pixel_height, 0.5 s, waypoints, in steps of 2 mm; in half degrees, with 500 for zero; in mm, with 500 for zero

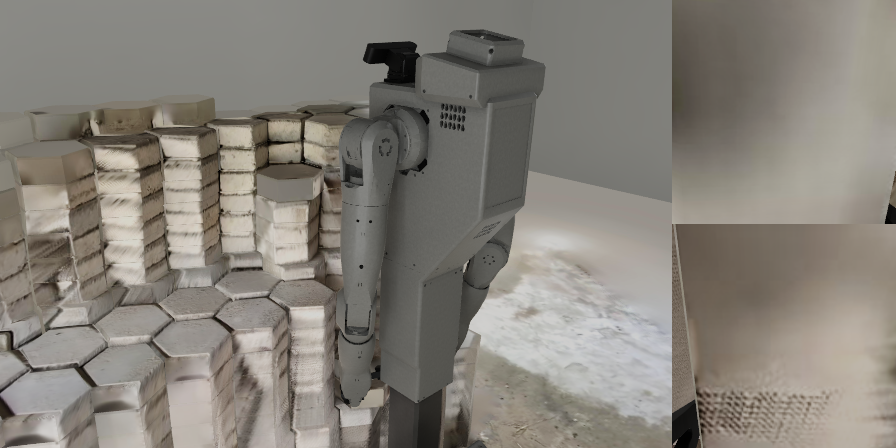R 180 1183 1850, -96 25 15, -22 -96 16, 90. L 69 1183 1759, 8 26 96, 26 93 -28, 79. Camera 1836, 0 34 94, 100 0 0

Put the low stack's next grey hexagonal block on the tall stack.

R385353330502501500500 L356368329503499499458
